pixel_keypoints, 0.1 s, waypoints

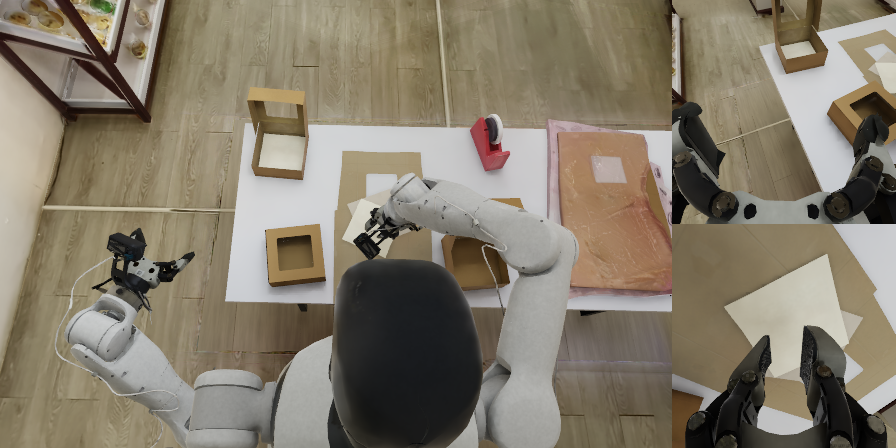R 113 20 1222, -29 34 89, -66 -75 7, 26. L -389 41 1006, 36 -74 57, 93 35 -14, 120. Camera 1252, 0 -33 -94

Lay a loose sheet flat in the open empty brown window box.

R547483513537511515527497514
